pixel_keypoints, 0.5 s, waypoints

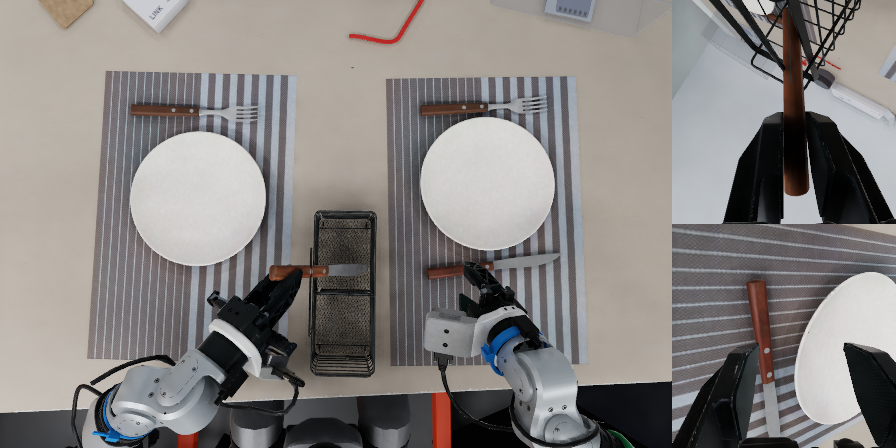R 175 80 620, -20 -45 87, -3 -89 -46, 49. L -53 59 539, 56 -67 49, -79 -25 57, 12. Camera 713, 1 -7 -100

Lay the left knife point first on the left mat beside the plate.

R677678500627622502632554498 L268743239370575238381586239
